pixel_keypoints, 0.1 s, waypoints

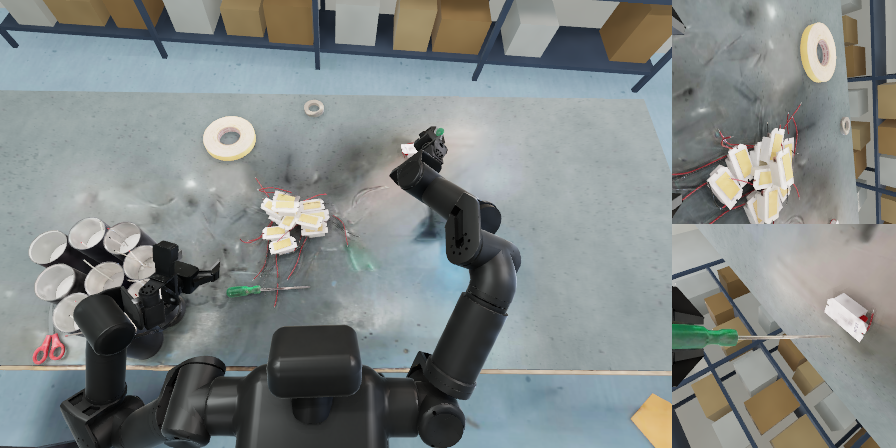R 302 -271 1097, 36 -55 75, -70 -69 -18, 20. L -362 88 985, 24 -45 86, 96 26 -14, 107. Camera 1132, 1 -43 -90

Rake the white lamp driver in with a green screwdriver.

R584383540595359527590354532
